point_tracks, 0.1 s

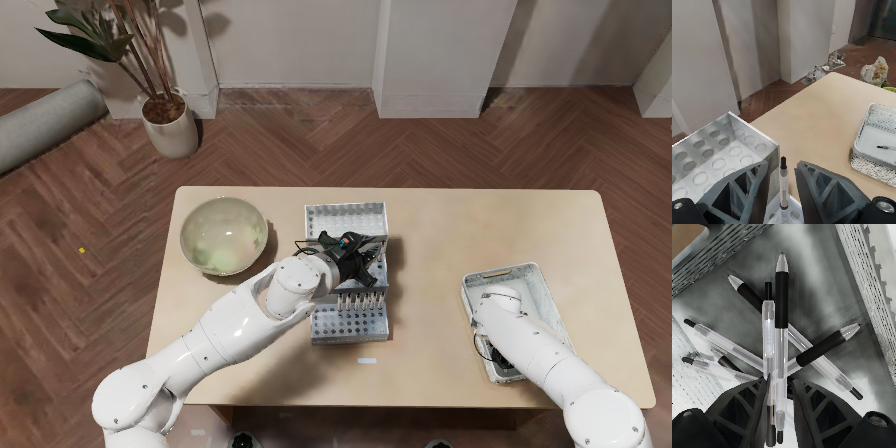R 411 261 1299, 35 33 88, -91 -10 40, 16. L 74 44 1150, 62 -29 73, 69 64 -34, 16. Camera 1300, 0 -50 -87
0: (505.8, 325.7, 1.194)
1: (517.8, 335.6, 1.292)
2: (502.2, 332.9, 1.306)
10: (335.7, 264.7, 1.063)
11: (377.7, 250.8, 1.144)
12: (365.4, 239.4, 1.156)

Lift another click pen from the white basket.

0: (505.9, 326.0, 1.195)
1: (517.1, 335.7, 1.293)
2: (503.0, 333.2, 1.306)
10: (335.8, 264.8, 1.063)
11: (377.7, 250.8, 1.144)
12: (365.5, 239.5, 1.156)
